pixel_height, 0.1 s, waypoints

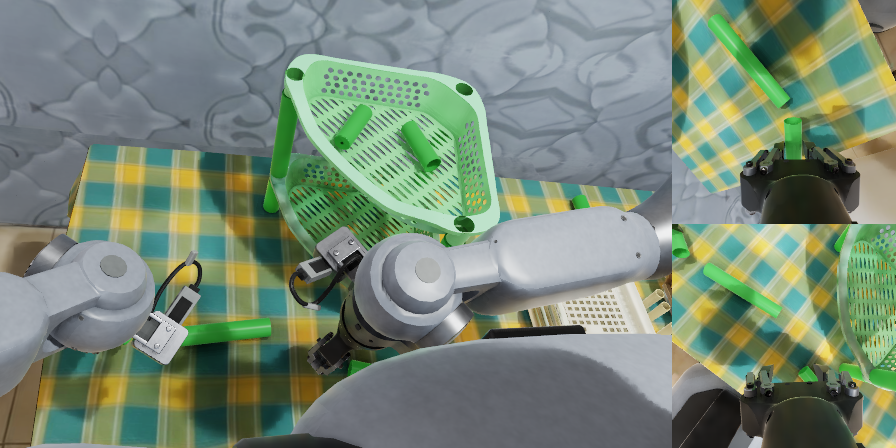R 166 728 344, 0 97 25, 71 -18 68, 61. L -137 777 372, -12 93 35, -43 27 -86, 28. Camera 846, 18 79 59, 97 -22 0

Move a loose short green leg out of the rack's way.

R332319117507495486488 L106344058499503499484
